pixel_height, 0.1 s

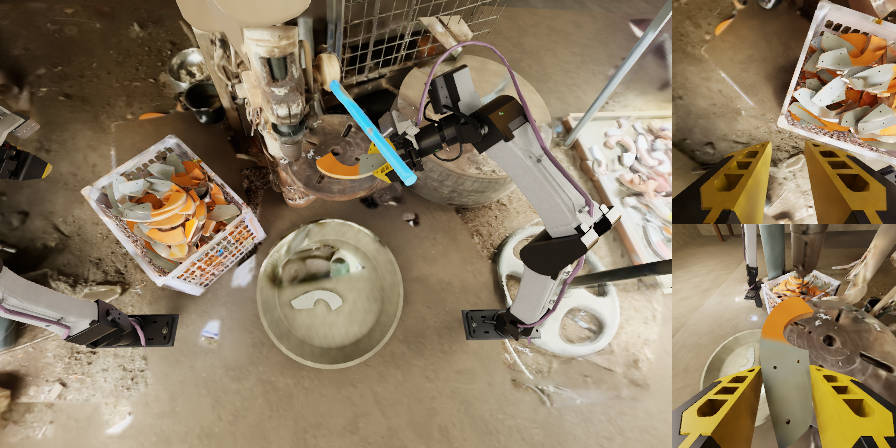R 113 485 325, -84 51 -16, -17 2 98, 45. L -639 553 335, 16 93 32, 91 -1 -42, 33. Camera 927, 5 93 35, 100 -6 0

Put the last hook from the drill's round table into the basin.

R375162441501497503455 L039165374500500500501
